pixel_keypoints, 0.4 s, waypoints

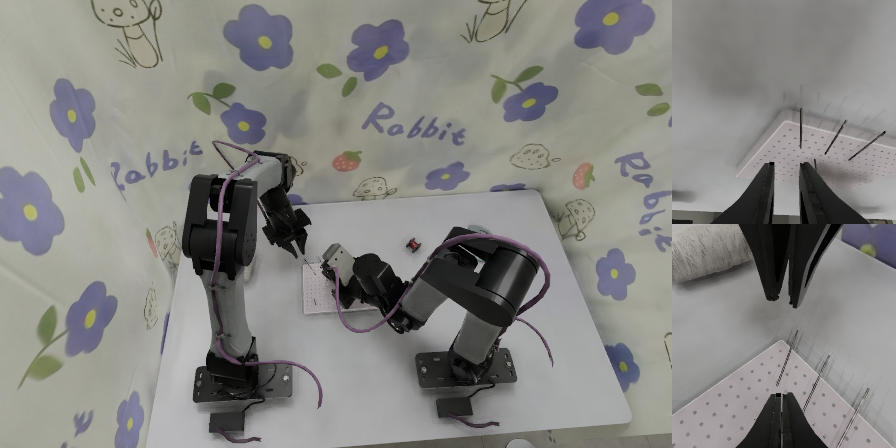R -20 115 911, -70 -18 70, 59 -69 41, 0. L -91 67 938, 27 76 60, 86 -47 21, 13. Camera 898, -1 -52 -86

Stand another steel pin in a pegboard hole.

R531597502488582499496566504 L451484531472538523463546523
